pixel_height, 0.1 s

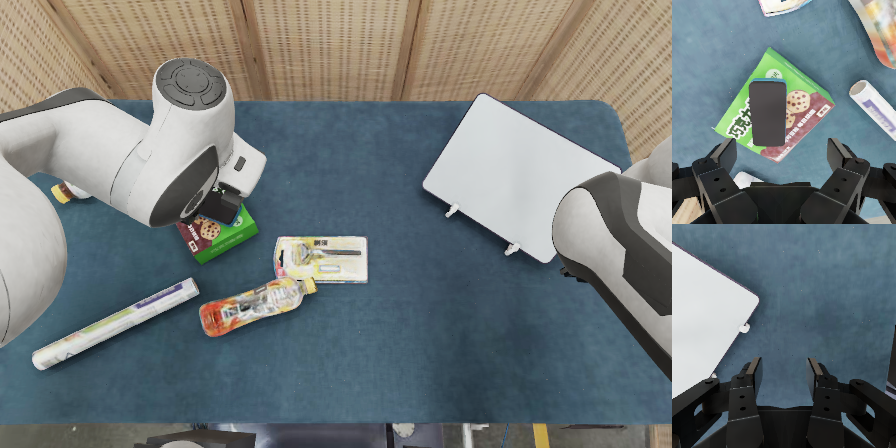R 359 626 214, -1 100 0, -3 0 -100, 40. L -222 670 338, -24 97 10, -35 1 -94, 80. Camera 855, 1 92 39, 100 -1 0

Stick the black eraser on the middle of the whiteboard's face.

R572253227499497498501 L212190154500503504501
